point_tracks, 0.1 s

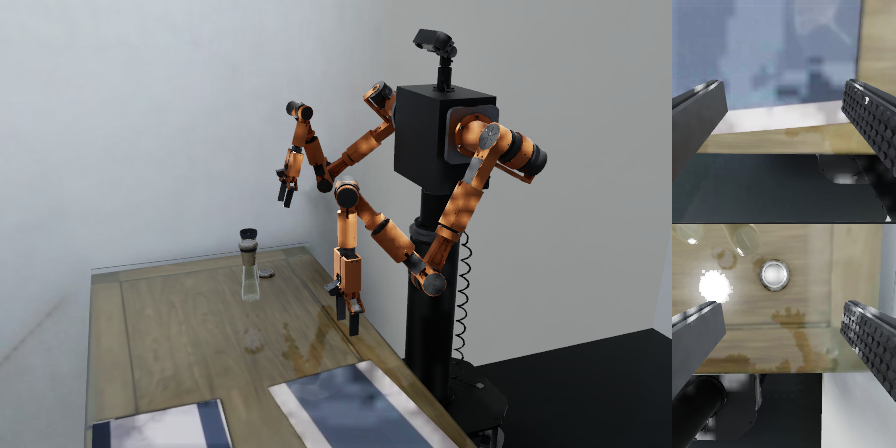R -184 -70 2255, -25 94 22, -32 -30 90, 72. L 27 247 1541, 1 94 33, -35 -31 89, 73. Camera 956, 0 -94 -34
0: (291.5, 171.0, 2.228)
1: (286.7, 207.5, 2.214)
2: (280.1, 200.4, 2.296)
10: (347.4, 281.1, 1.502)
11: (340.5, 318.5, 1.582)
12: (354.7, 335.9, 1.500)

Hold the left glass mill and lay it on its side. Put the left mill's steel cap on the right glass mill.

0: (290.7, 171.4, 2.223)
1: (285.9, 208.1, 2.209)
2: (279.8, 200.9, 2.292)
10: (346.7, 280.3, 1.506)
11: (339.6, 317.7, 1.587)
12: (353.4, 335.0, 1.504)
